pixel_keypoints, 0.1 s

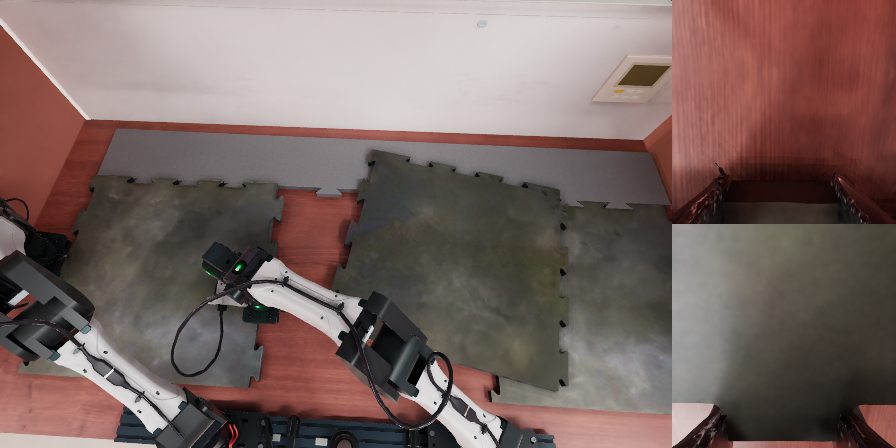R -148 178 818, -4 41 91, 6 -91 41, 44. L -635 99 860, -23 39 89, 6 -91 42, 44. Camera 832, -1 -45 -89

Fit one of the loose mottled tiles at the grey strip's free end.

R428603510435631518436617496 L205540511231561498228573519
